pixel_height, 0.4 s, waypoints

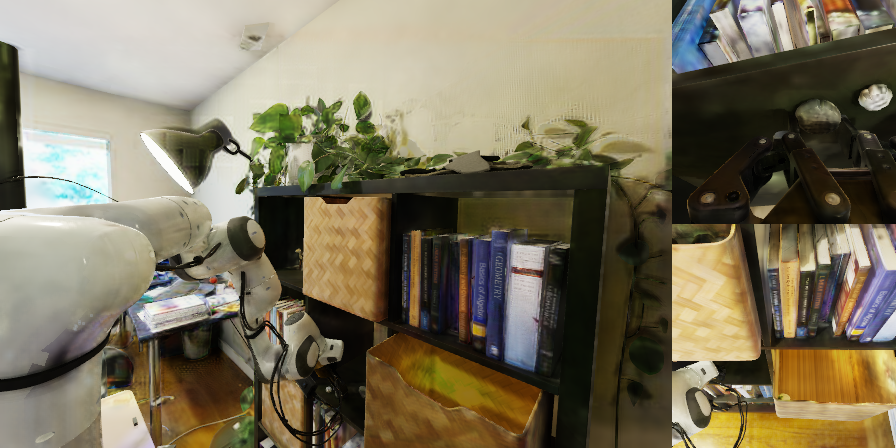R 32 638 886, 44 86 26, -50 0 86, 37. Camera 653, 0 7 100, 100 -2 0

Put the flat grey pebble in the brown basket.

R340390022499500500463
